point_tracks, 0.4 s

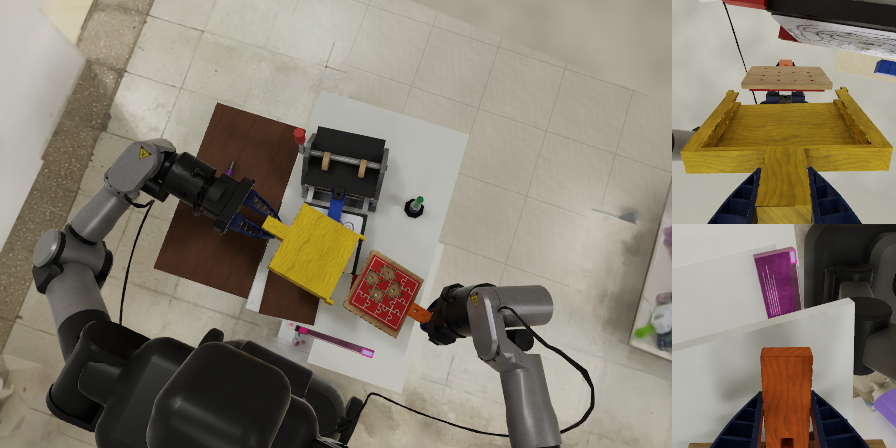R 187 193 1115, -27 24 93, -46 82 -34, 29. L -127 7 1079, 86 50 11, 43 -82 38, 29. Camera 1245, 0 -18 -98
0: (453.6, 312.2, 1.003)
1: (430.8, 306.6, 1.124)
2: (421.4, 327.4, 1.107)
10: (220.3, 197.0, 1.066)
11: (278.6, 217.4, 1.088)
12: (267.1, 237.3, 1.070)

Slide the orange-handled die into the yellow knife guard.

0: (453.6, 312.2, 1.003)
1: (428.1, 312.7, 1.119)
2: (424.3, 321.2, 1.112)
10: (225.9, 198.4, 1.067)
11: (280.3, 225.4, 1.084)
12: (275.4, 233.6, 1.077)
